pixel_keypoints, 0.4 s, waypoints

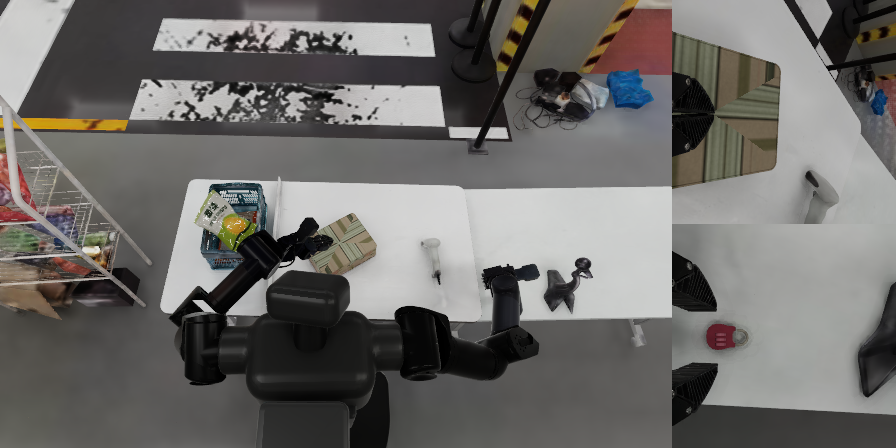R 609 262 1556, 32 40 86, 16 87 -47, 47. L -27 65 1513, 63 -7 77, 56 73 -39, 0. Camera 1513, 0 -48 -88

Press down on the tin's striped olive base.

R661590491658588494665618490 L470531500494529500491523500
